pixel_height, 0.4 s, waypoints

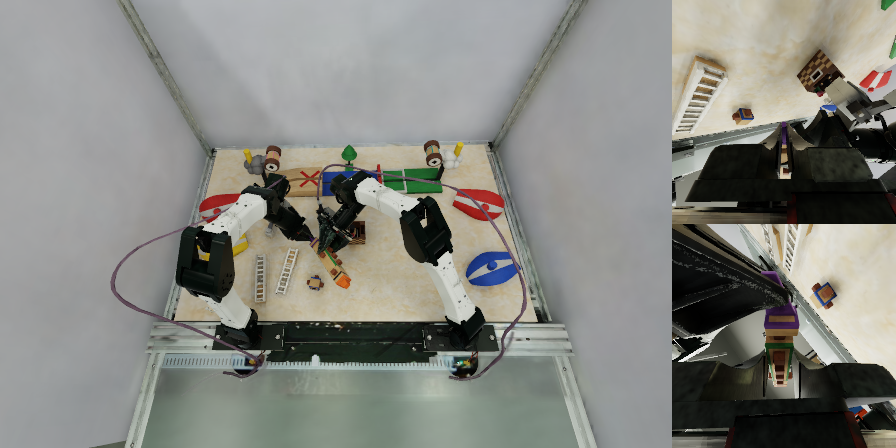R -67 831 375, -67 44 -60, 61 78 -10, 31. L -108 866 437, 52 85 4, 67 -43 60, 5. Camera 972, -3 87 49, 100 4 0

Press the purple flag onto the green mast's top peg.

R324252139500500501469 L312238110500501500495
